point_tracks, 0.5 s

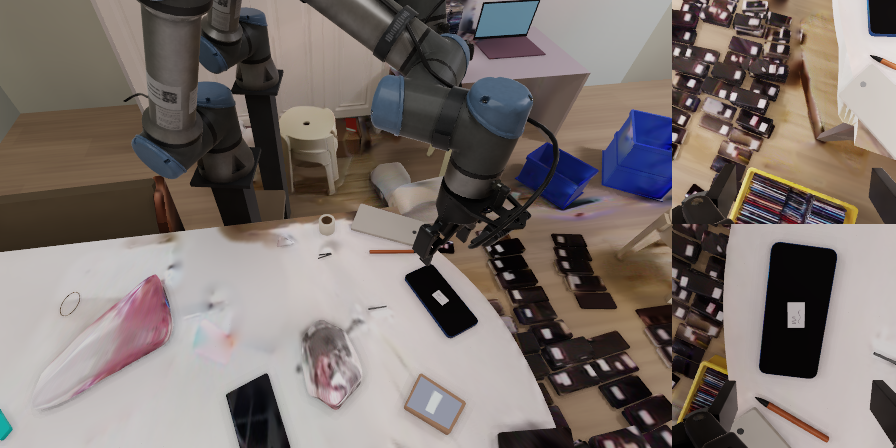R 197 50 682, 0 65 76, -82 43 -37, 87. L 223 -222 842, 19 87 46, -89 35 -30, 87. Camera 687, 0 -65 -76
0: (459.6, 206.2, 0.591)
1: (463.0, 237.9, 0.702)
2: (421.4, 264.6, 0.662)
10: (430.1, 70.6, 0.788)
11: (414.4, 132.9, 0.826)
12: (452.4, 120.3, 0.858)

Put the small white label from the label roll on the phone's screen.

0: (457.1, 201.0, 0.590)
1: (460.8, 233.5, 0.701)
2: (418.9, 260.0, 0.661)
10: (430.0, 70.7, 0.787)
11: (414.3, 133.0, 0.826)
12: (452.5, 120.3, 0.858)
